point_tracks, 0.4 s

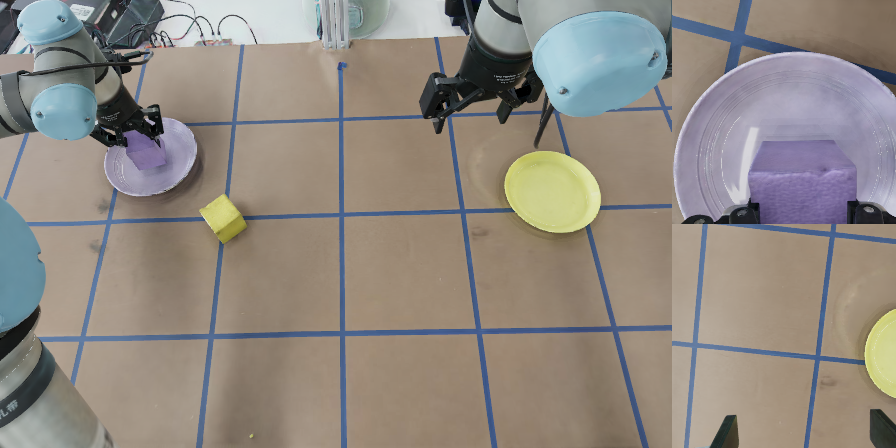R 187 -143 614, 3 36 93, 99 -15 3, 88. L -397 -162 896, 4 40 91, 96 -26 8, 49. Camera 795, -4 -41 -91
0: (494.3, 63.7, 0.502)
1: (430.7, 128.9, 0.613)
2: (505.3, 117.6, 0.616)
10: (114.6, 107.9, 0.786)
11: (160.6, 141.4, 0.899)
12: (127.1, 149.8, 0.893)

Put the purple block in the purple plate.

0: (361.7, 114.1, 0.565)
1: (327.6, 172.2, 0.671)
2: (392.1, 150.2, 0.682)
10: (119.6, 115.0, 0.804)
11: (171.2, 145.2, 0.917)
12: (124.1, 157.1, 0.910)
